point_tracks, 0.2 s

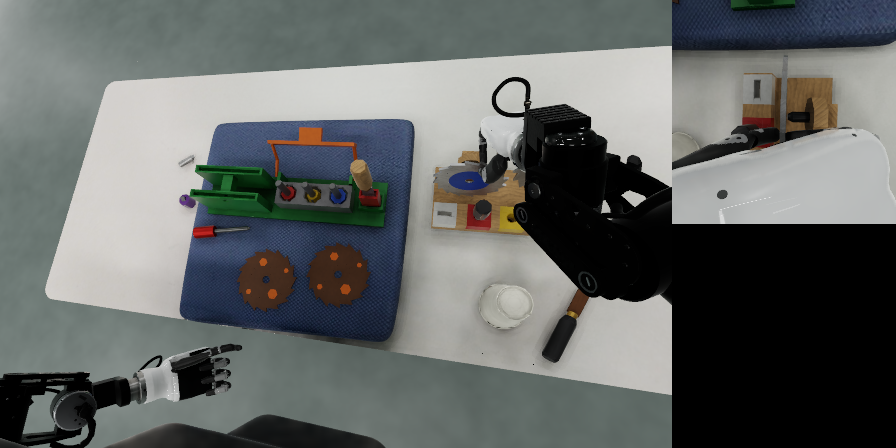R 227 -87 616, -20 34 92, 13 -92 37, 3, tips -36 134 216, -32 154 203, -40 120 159, -60 125 150, -80 130 142. L -182 224 716, 83 -56 -3, 21 25 94, 21, tips 36 127 222, 32 165 207, 41 123 159, 61 128 151, 82 135 145. Camera 745, -20 -25 -95
0: (531.5, 124.3, 0.505)
1: (481.1, 174.6, 0.611)
2: (481.0, 161.9, 0.620)
3: (-0.036, 0.134, 0.216)
4: (-0.032, 0.154, 0.203)
5: (-0.040, 0.120, 0.159)
6: (-0.060, 0.125, 0.150)
7: (-0.080, 0.130, 0.142)
10: (182.3, 383.1, 0.720)
11: (241.0, 346.7, 0.735)
12: (230.8, 347.7, 0.696)
13: (0.036, 0.127, 0.222)
14: (0.032, 0.165, 0.207)
15: (0.041, 0.123, 0.159)
16: (0.061, 0.128, 0.151)
17: (0.082, 0.135, 0.145)

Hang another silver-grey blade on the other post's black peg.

0: (531.0, 120.8, 0.508)
1: (481.2, 170.8, 0.615)
2: (481.1, 159.8, 0.622)
10: (182.2, 383.1, 0.720)
11: (241.5, 346.6, 0.738)
12: (230.2, 347.7, 0.694)
14: (0.032, 0.164, 0.207)
